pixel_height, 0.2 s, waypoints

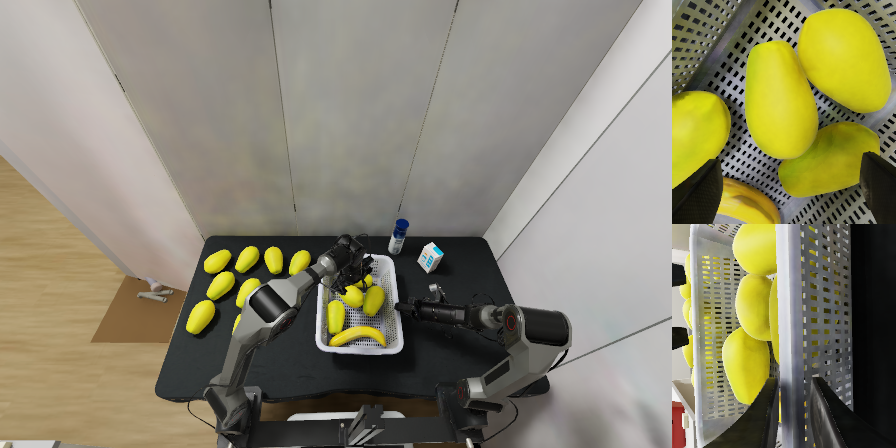R 227 873 391, -77 52 36, 55 83 -2, 14. L 75 837 456, 10 99 10, 77 -14 62, 77. Camera 977, 2 76 64, 100 -3 0

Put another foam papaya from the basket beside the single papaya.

R400308102499501499491 L355283144500498499501
